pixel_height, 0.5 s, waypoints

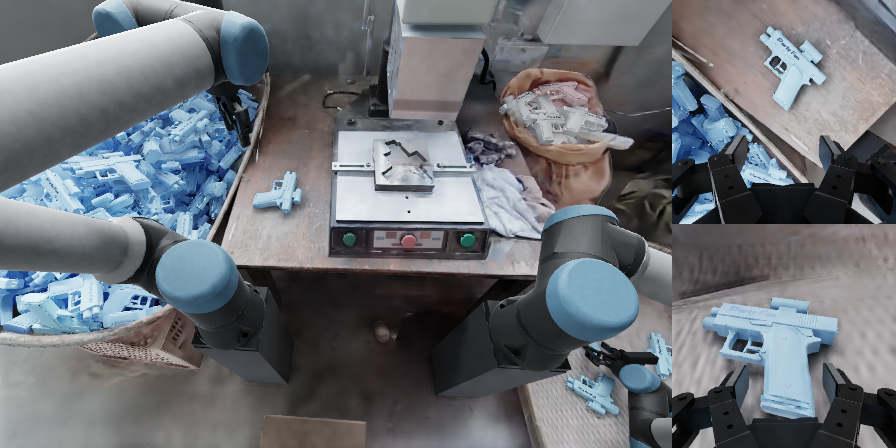R 914 1135 268, 0 64 77, 100 2 -1, 62. L -220 433 552, -2 100 -1, 60 0 -80, 62. Camera 1169, 0 82 58, 100 0 0

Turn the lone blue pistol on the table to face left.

R628343163500500500523 L259179586500548498500
